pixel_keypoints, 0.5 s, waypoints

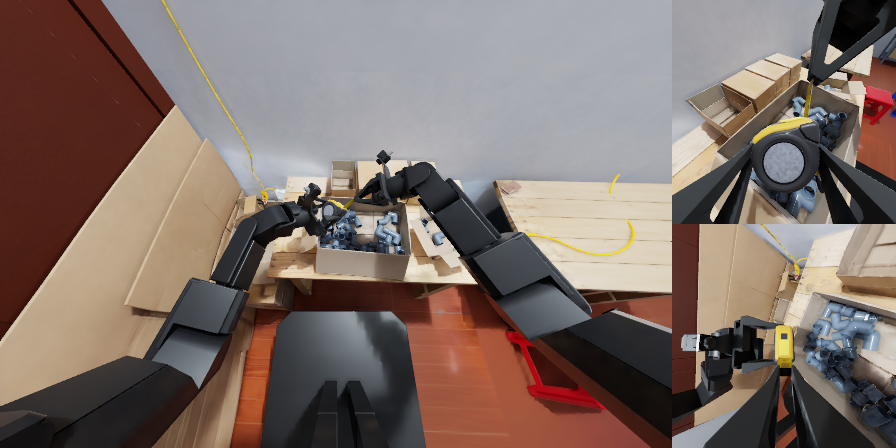R 66 -71 532, -81 21 55, 58 10 81, 13. L -17 -39 572, 78 -19 59, 52 72 -45, 67. Base. Camera 670, 0 -50 -87

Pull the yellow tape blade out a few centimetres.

R558450520515469527519470506 L459491500500492507490471490 B500500500
